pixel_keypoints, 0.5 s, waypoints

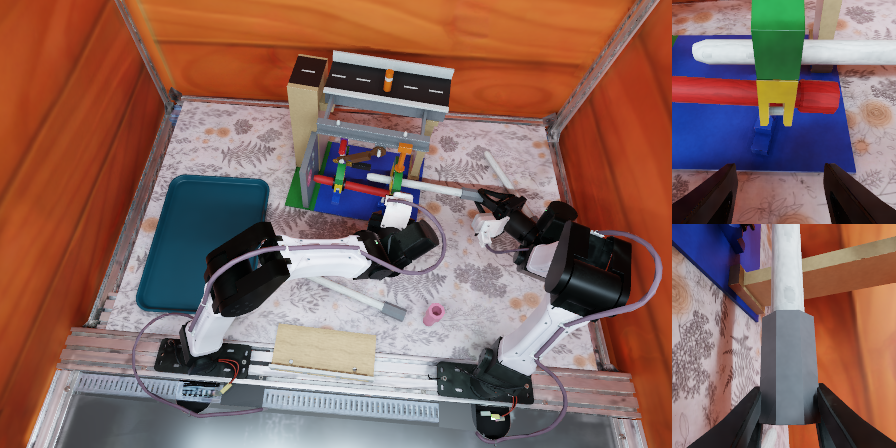R 353 -66 993, -58 -62 52, 9 -69 -72, 28. L 129 -17 950, 14 -50 85, 98 18 -6, 49. Camera 940, 2 -47 -88

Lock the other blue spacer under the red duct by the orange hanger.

R675504492636460484638452504 L553531500570493499538485500
